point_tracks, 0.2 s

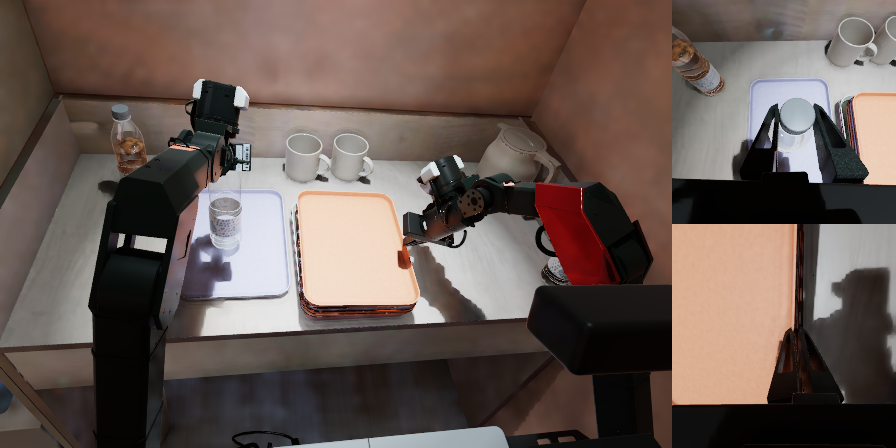R 148 35 883, -43 34 84, 90 22 37, 2. L -199 -122 760, -20 -17 97, 98 2 21, 30. Camera 719, 14 -69 -71
0: (445.0, 220.7, 0.783)
1: (403.3, 240.0, 0.879)
2: (412.3, 242.2, 0.887)
10: (219.8, 156.3, 0.644)
11: (238.5, 156.1, 0.765)
12: (209.4, 154.6, 0.755)

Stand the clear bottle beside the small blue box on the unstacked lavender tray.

0: (445.0, 220.7, 0.783)
1: (403.7, 240.1, 0.880)
2: (411.9, 242.1, 0.887)
10: (223.9, 157.4, 0.654)
11: (241.2, 157.1, 0.774)
12: (218.7, 155.5, 0.767)
